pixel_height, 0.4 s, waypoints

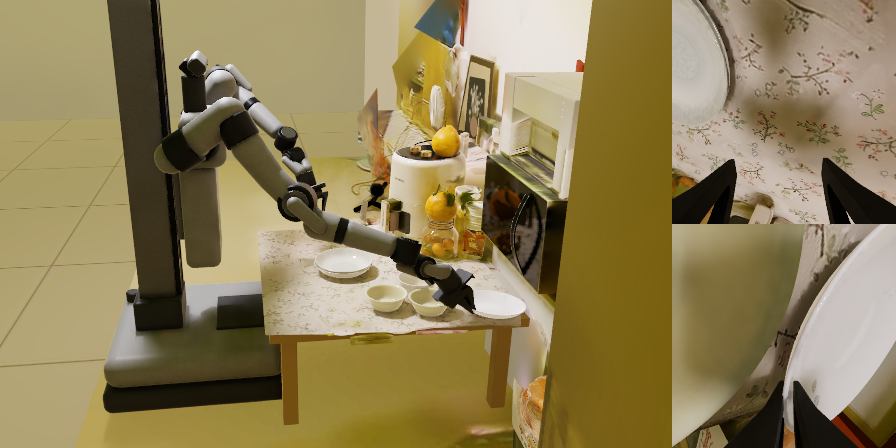R 341 794 1550, 61 79 11, 70 -59 40, 5. L -61 700 2002, 28 94 -19, -59 32 74, 53. Camera 825, 0 34 94, 100 0 0

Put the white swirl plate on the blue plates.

R470307037501500498495 L316214125500500500501
